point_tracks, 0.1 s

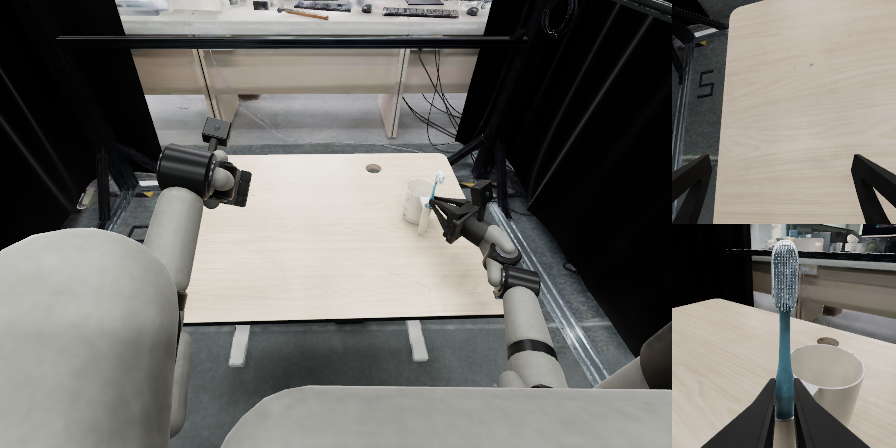R 228 -50 762, -63 -56 53, 77 -45 45, 11. L -240 -79 667, -19 -5 98, 96 19 19, 89. Base. Camera 627, 1 -70 -72
0: (480.5, 232.3, 0.698)
1: (430.9, 205.0, 0.755)
2: (439.6, 199.4, 0.769)
10: (204.4, 179.5, 0.549)
11: (244.2, 190.3, 0.678)
12: (188.0, 178.8, 0.657)
base: (0.000, 0.000, 0.000)

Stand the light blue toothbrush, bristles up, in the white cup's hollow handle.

0: (479.7, 234.1, 0.702)
1: (432.1, 205.9, 0.762)
2: (437.6, 202.3, 0.771)
